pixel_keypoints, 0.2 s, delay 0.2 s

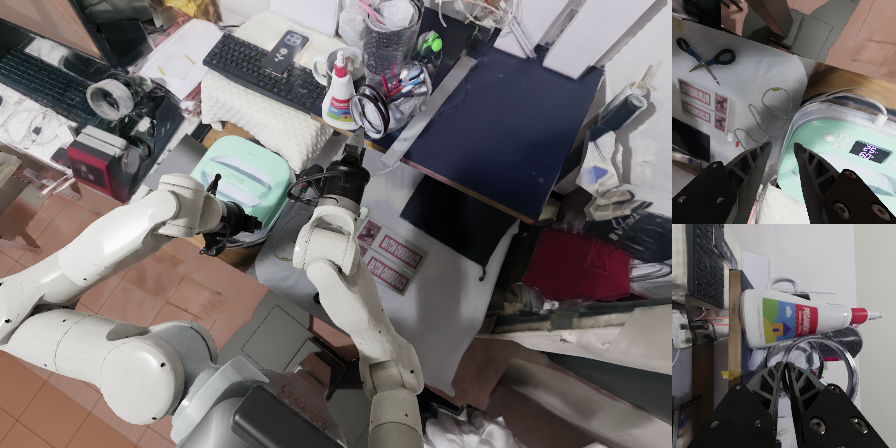R 53 -175 646, 25 -91 33, 4 -33 -94, 7. L -208 -1 815, 24 13 96, -95 -19 26, 28. Camera 966, 0 -30 -95

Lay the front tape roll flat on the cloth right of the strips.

R503514449507428451508420459 L389489500406497501425502499
